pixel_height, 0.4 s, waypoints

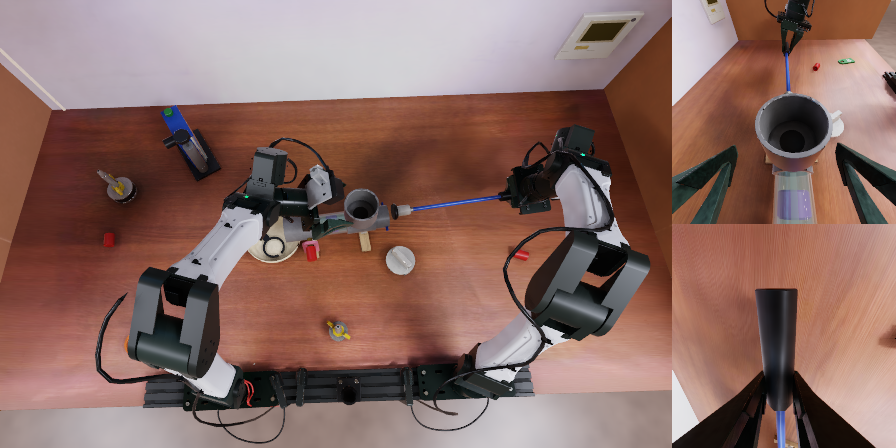R 397 809 375, -8 96 28, 14 29 -95, 22. L 7 740 322, 89 43 14, 16 1 -99, 91. Camera 903, -1 94 35, 100 1 0

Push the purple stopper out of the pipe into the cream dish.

R510200082496502499489 L343210156498501499501
